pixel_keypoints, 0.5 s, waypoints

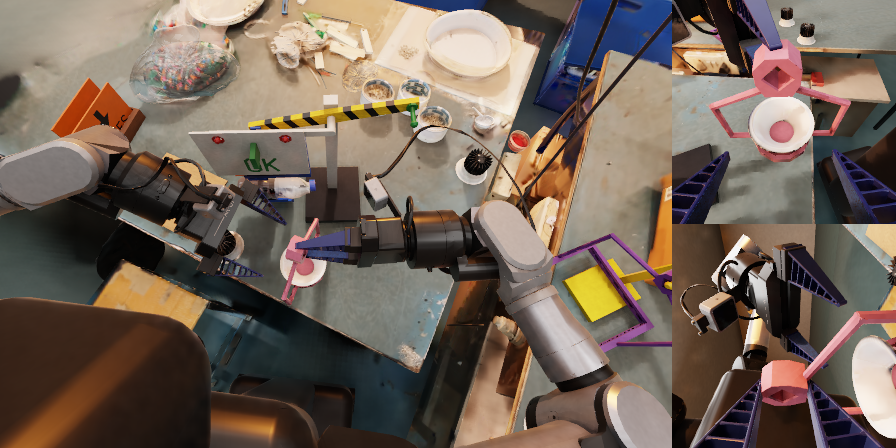R -50 38 501, -100 0 -1, -1 36 93, 40. L -111 39 552, 81 46 36, -35 88 -33, 96. Camera 762, 0 -35 -94

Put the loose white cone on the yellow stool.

R545536501467529513469543489 L401509537450604531476509534
